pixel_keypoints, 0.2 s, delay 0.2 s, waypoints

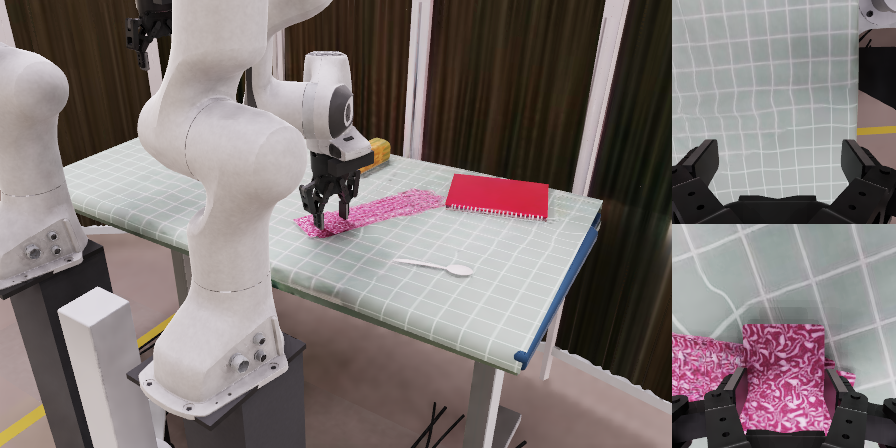R -9 -15 1249, 2 87 50, -78 33 -53, 52. L -364 -340 1296, -1 87 49, -60 39 -70, 85. Camera 623, 0 -88 -48

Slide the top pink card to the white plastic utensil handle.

R524413489536487488512503491
